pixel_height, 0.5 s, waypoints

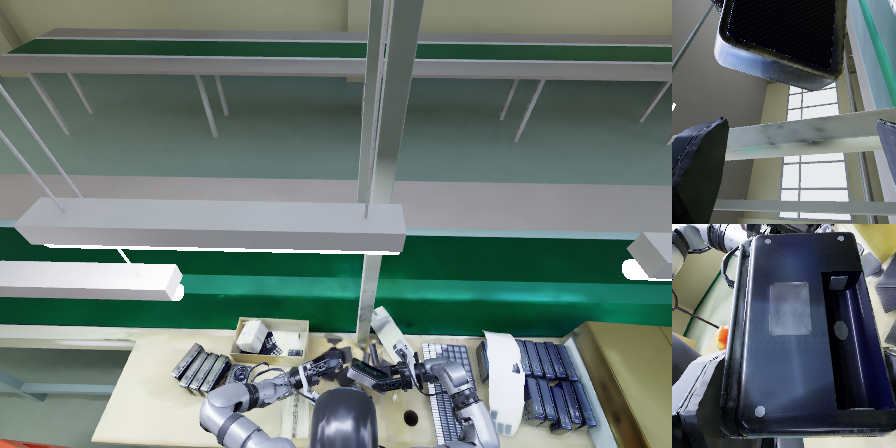R 111 929 315, -97 22 -7, 12 74 66, 70. L 8 926 358, 93 -18 32, 8 95 31, 79. Camera 1073, 0 72 69, 100 0 0

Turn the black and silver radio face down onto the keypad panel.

R389410104562486470459 L340359134433475490501
